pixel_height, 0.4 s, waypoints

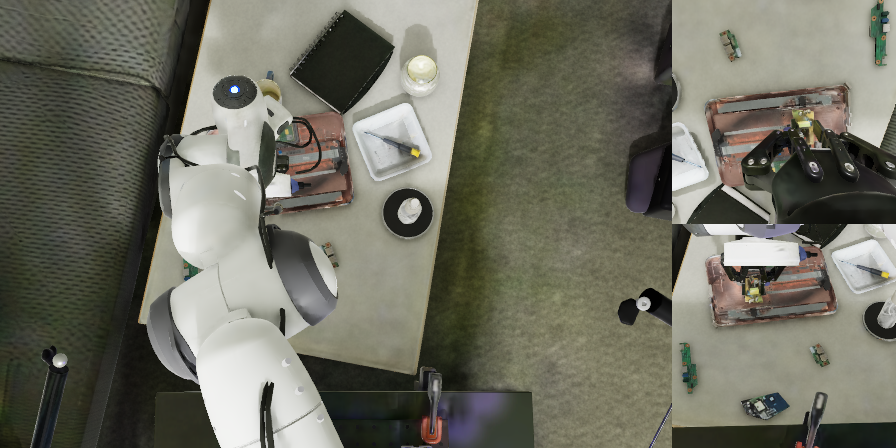R -155 1428 298, 1 98 -21, -100 0 0, 35. Camera 1470, 0 99 15, 100 0 0

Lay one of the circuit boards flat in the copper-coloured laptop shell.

R258182029497500500465
